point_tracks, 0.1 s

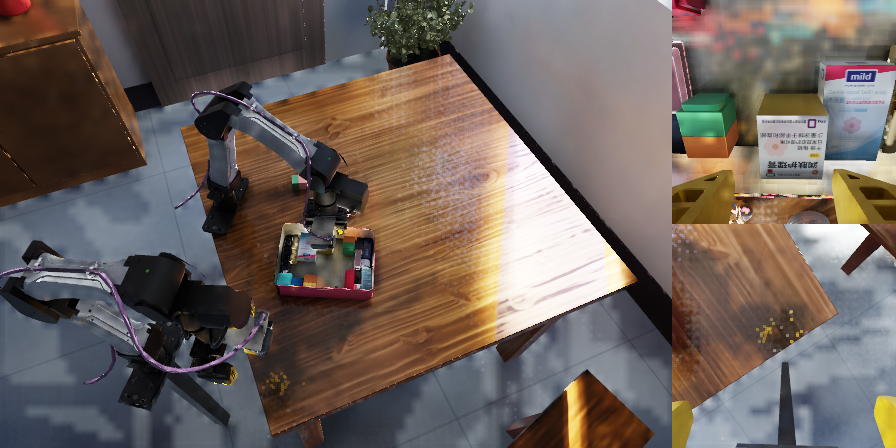R -175 223 836, 34 56 75, -18 83 -53, 93. L -24 17 1184, 1 59 81, -100 -5 5, 49. Camera 1084, -1 -54 -84
0: (203.4, 319.5, 0.746)
1: (248.9, 317.2, 0.866)
2: (230.7, 377.0, 0.806)
10: (325.5, 201.3, 1.087)
11: (313.5, 229.9, 1.186)
12: (340.3, 231.2, 1.182)

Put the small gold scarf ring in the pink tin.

0: (203.2, 319.4, 0.746)
1: (248.8, 317.1, 0.866)
2: (230.5, 377.0, 0.806)
10: (330.9, 188.9, 1.091)
11: (318.0, 221.9, 1.183)
12: (345.6, 215.5, 1.194)
